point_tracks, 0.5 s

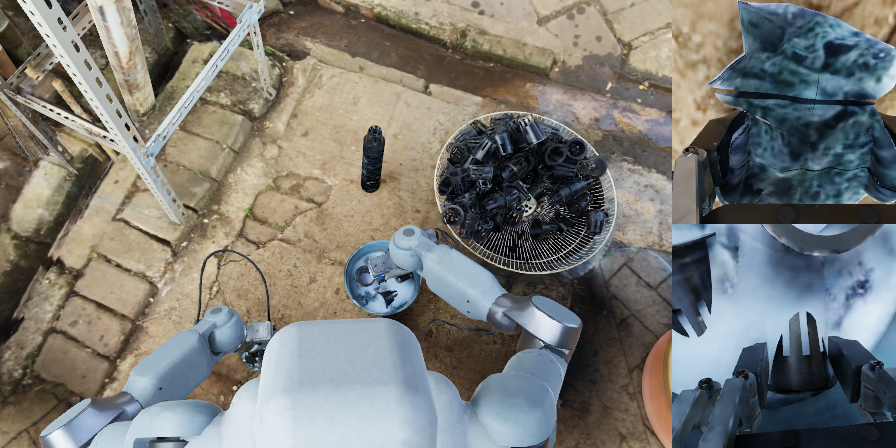R 158 127 1574, -3 24 97, -36 -91 21, 40. L -191 331 1520, 19 34 92, 9 93 -37, 77. Camera 1545, -2 -36 -93
0: (399.8, 262.7, 1.458)
1: (398.2, 280.6, 1.568)
2: (389.7, 260.2, 1.581)
10: (248.6, 342.6, 1.409)
11: (264.3, 368.4, 1.502)
12: (262.8, 331.5, 1.537)

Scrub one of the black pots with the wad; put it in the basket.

0: (403.8, 258.1, 1.382)
1: (392.4, 272.7, 1.493)
2: (390.2, 265.3, 1.498)
10: (244.2, 332.9, 1.337)
11: (263.6, 353.2, 1.434)
12: (262.3, 331.1, 1.456)
